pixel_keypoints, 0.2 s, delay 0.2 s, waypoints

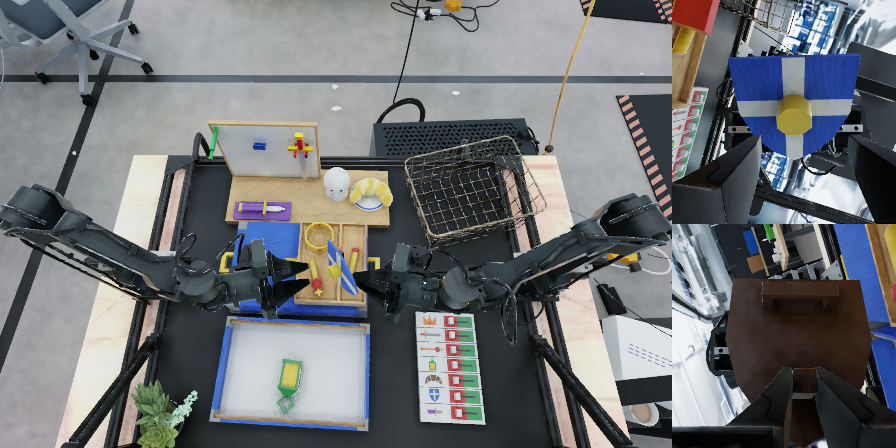R 42 106 715, -97 -17 19, 2 69 73, 12. L -63 99 716, 97 -16 17, 1 -68 -73, 47. Camera 910, 0 -42 -91

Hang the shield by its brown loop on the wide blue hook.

R584601500521576506521586494 L406595500467559497470593502
